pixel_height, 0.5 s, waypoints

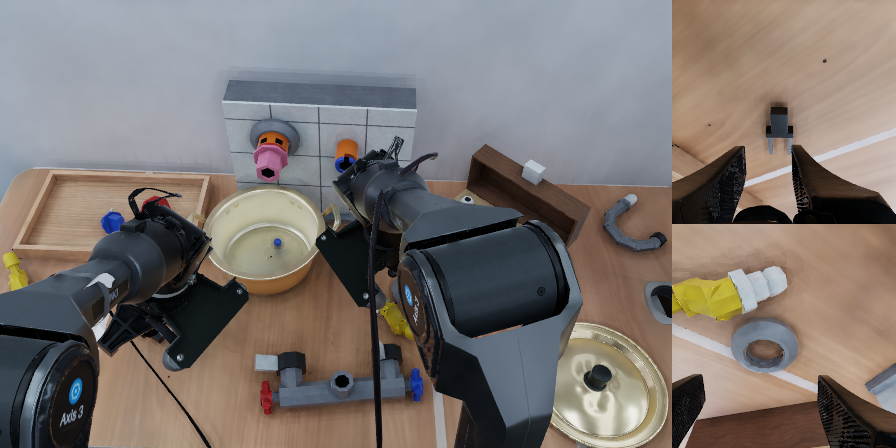R 102 648 461, 30 94 19, -49 -2 87, 77. L -225 641 391, -32 92 22, -54 2 -84, 33. Camera 702, 0 77 64, 100 0 0

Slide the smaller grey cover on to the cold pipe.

R413270054500500500501 L154318057497500500499
